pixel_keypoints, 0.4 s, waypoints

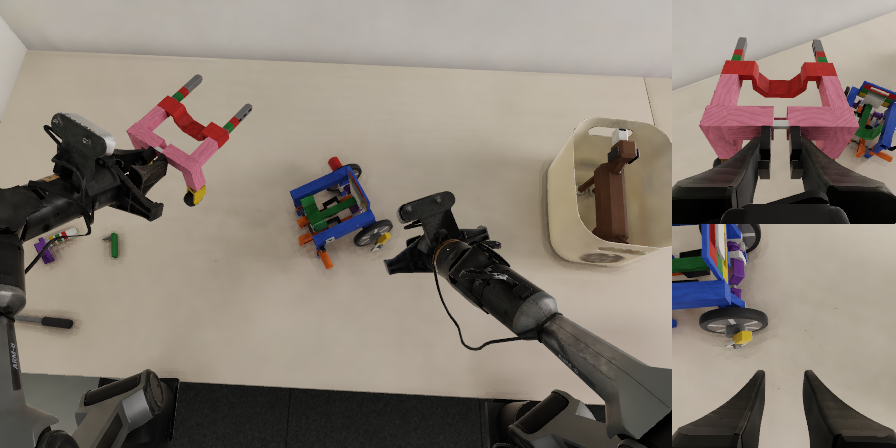R 143 29 801, -12 -14 98, 94 -32 7, 26. L -259 -84 671, 42 -39 82, 84 51 -19, 28. Camera 878, 0 -37 -93

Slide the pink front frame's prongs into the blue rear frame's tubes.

R596555541567540538585515531 L228463609310427582301415575
